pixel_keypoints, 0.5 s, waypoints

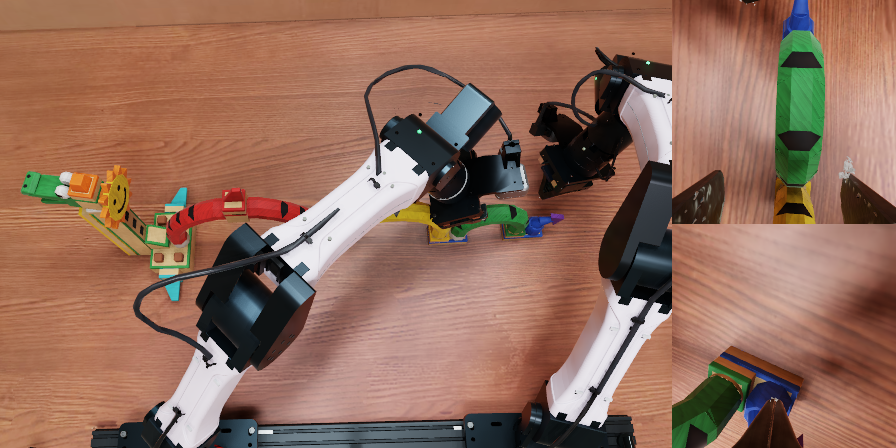R 334 -51 906, -27 48 83, 91 -16 39, 0. L 198 -33 835, 50 25 83, 8 94 -33, 54. Camera 908, -1 -34 -94

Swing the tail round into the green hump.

R748399521697467517706463518 L609433502641510499634437501
